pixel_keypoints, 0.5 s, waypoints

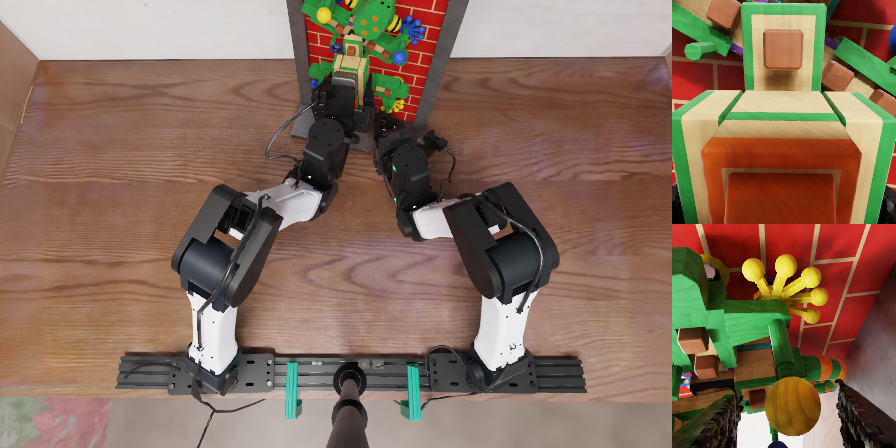R 97 -208 881, -23 -83 50, 4 51 86, 46. L 29 -274 785, 24 -94 24, 97 20 -16, 63. Camera 873, -1 -34 -94

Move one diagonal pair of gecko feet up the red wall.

R565418501547346519547363487 L501368500534288501497280499
